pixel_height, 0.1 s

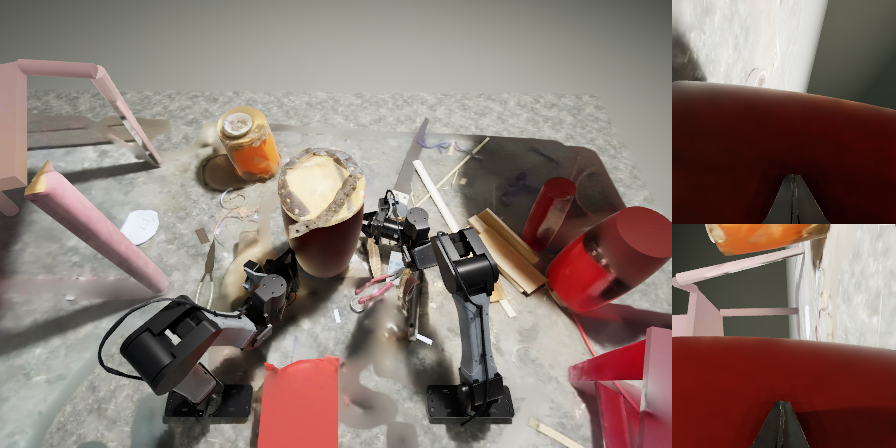R 57 900 560, -94 2 34, 1 100 -4, 0. L -115 873 437, 17 22 96, -17 -95 25, 0. Camera 994, 1 86 52, 100 -1 0

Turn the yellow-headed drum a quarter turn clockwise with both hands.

R349226096501494500500 L298248140505511495500
